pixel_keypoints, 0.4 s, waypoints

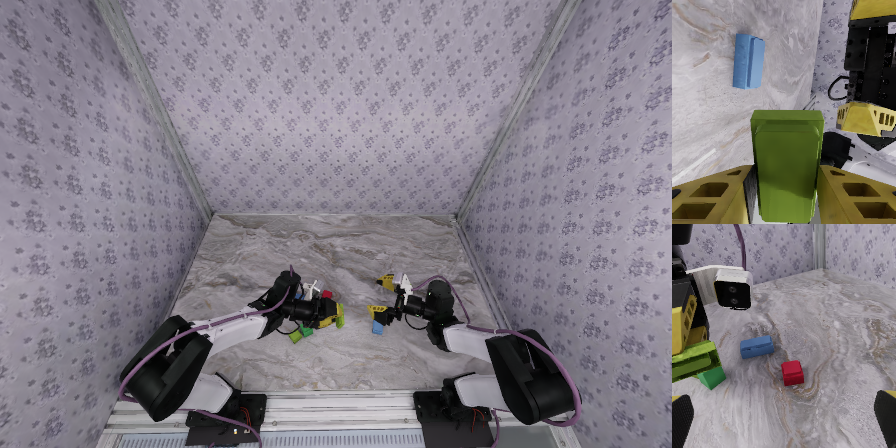R 119 214 800, -92 -19 35, 39 -59 70, 93. L 3 272 773, 91 26 32, 41 -67 -62, 30. Camera 875, 3 -68 -73

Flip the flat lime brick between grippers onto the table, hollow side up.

R566616502525639457526587463 L458622515501616479500627476
